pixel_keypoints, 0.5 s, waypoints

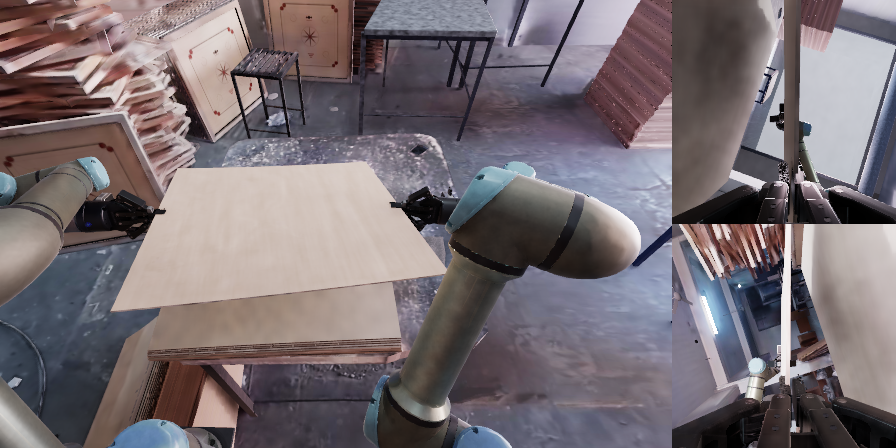R 160 -45 929, -100 -8 4, -5 85 53, 5. L -434 -24 850, 99 -4 15, 4 -85 -53, 5. Camera 895, -2 -64 -77

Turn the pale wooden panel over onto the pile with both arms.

R596501537555490537554496535 L282499552330494549331502547
